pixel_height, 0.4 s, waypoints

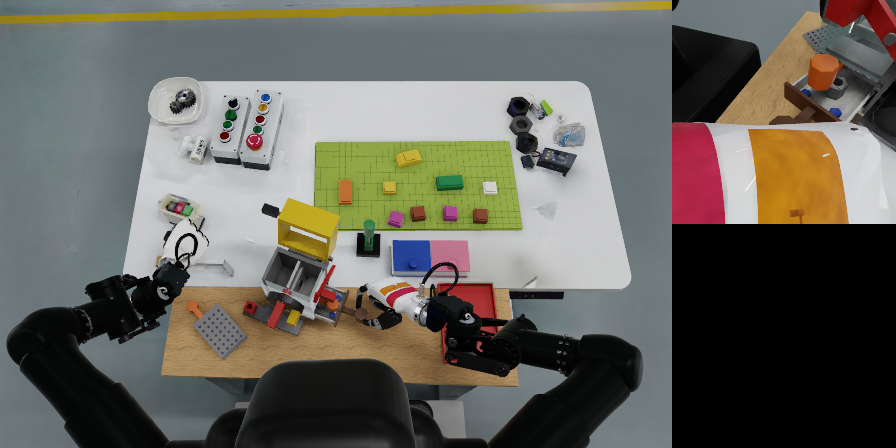R 36 1121 291, -78 53 -33, -39 0 92, 25, tips -71 112 181, -80 167 200, -69 120 145, -87 120 134, -108 124 127. L -373 1161 434, -33 94 -3, 32 15 94, 34, tips -1 139 171, 4 197 183, 17 144 132, 32 153 122, 53 161 116. Camera 1207, -1 91 41, 100 2 0

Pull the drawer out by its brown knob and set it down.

R385323084500501500486 L182259046500500500503t500501500i500500500r500500500
